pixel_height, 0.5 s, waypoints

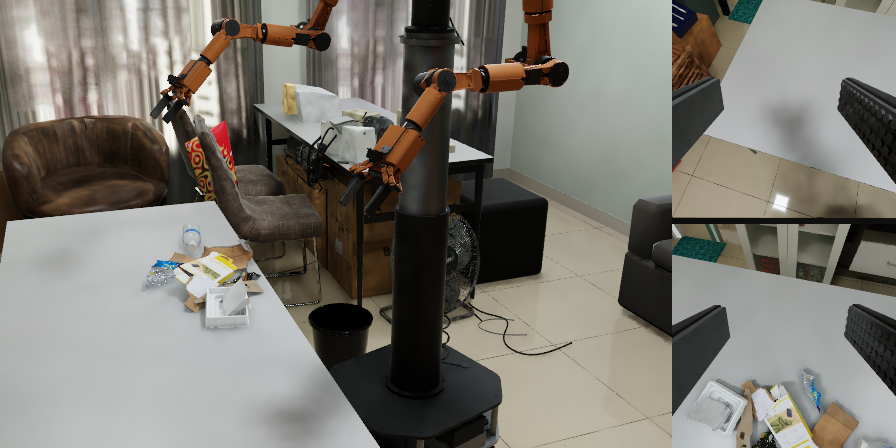R -475 402 1920, -57 69 -44, -59 3 81, 72. L 36 461 1348, -57 70 -43, -60 1 80, 72. Base. Camera 910, 0 34 94, 100 0 0

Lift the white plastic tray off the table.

R175155415512515480500 L328221387535482515500 B500500500
